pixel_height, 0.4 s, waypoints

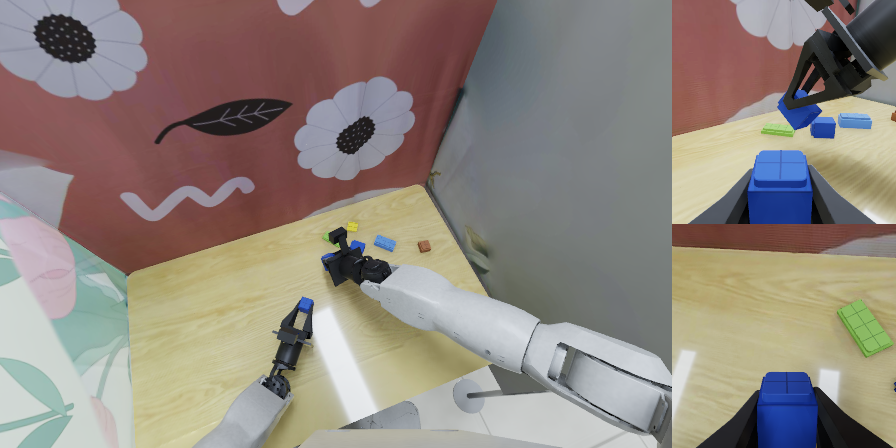R -20 862 365, -54 67 51, 80 21 57, 31. L -85 875 237, 31 -9 95, 95 0 -32, 31. Base. Head 0 61. Camera 962, 0 87 49, 100 0 0

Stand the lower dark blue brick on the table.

R325265100521480516490 L307307087500501500489
